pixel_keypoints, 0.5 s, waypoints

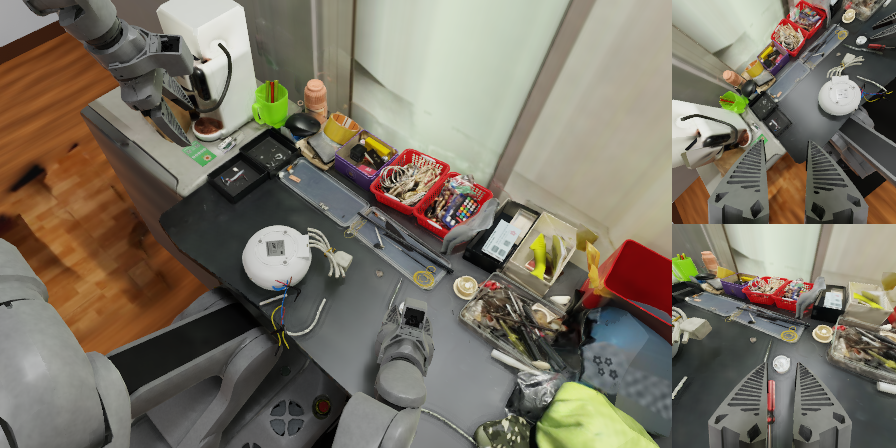R 151 190 964, 20 -19 96, 96 23 -15, 50. L -295 -196 904, 18 35 92, 7 93 -37, 74. Camera 955, 1 -56 -83

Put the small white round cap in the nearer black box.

R569672500557630500586642501 L301274489338366488340301491
